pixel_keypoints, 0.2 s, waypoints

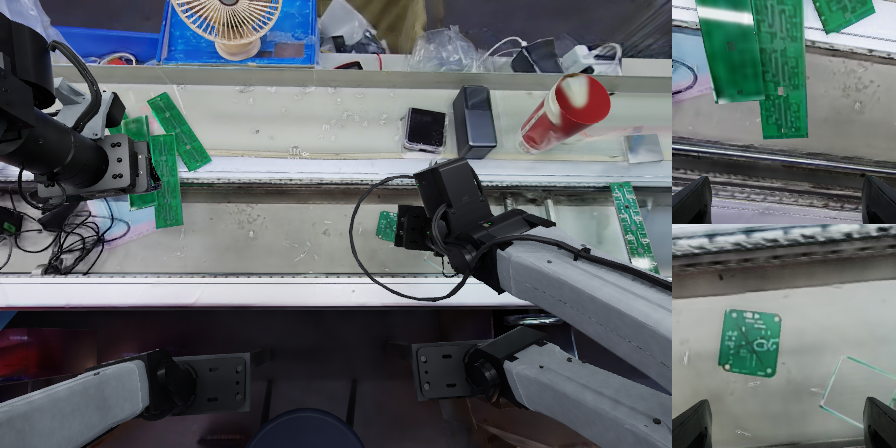R 156 1 596, -1 -10 99, 100 8 2, 75. L -292 -54 474, -3 16 99, 99 -14 5, 72. Camera 684, 3 -30 -95

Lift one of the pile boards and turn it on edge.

R590508503550482503603496497 L247409574333448554273462553
